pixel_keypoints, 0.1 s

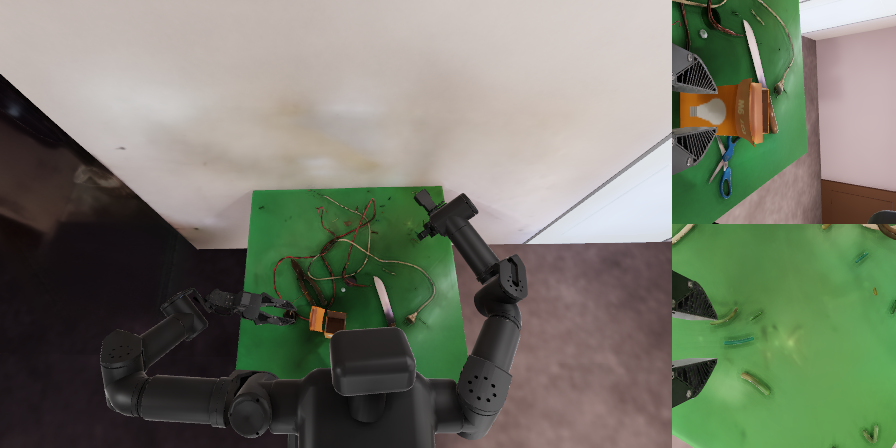R 345 34 1393, -8 26 96, 83 -52 21, 34. L -142 290 1160, 91 27 32, -14 91 -39, 31. Camera 1361, -1 -39 -92

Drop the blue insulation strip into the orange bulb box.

R600502501585518501594510500 L419624500455645502457625499
